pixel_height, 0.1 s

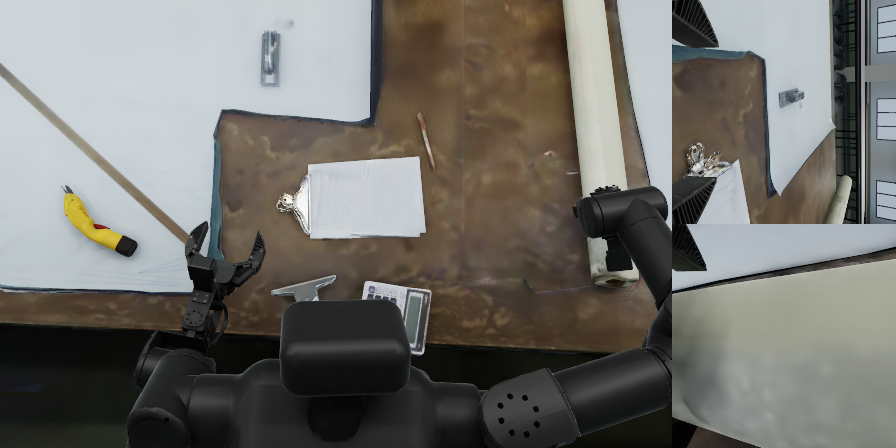R 628 1222 439, 47 80 37, -86 50 2, 108. L -217 1117 362, 18 29 94, 98 1 -19, 108. Camera 1255, -1 95 31, 100 1 0

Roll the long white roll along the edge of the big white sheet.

R624205036500501498499
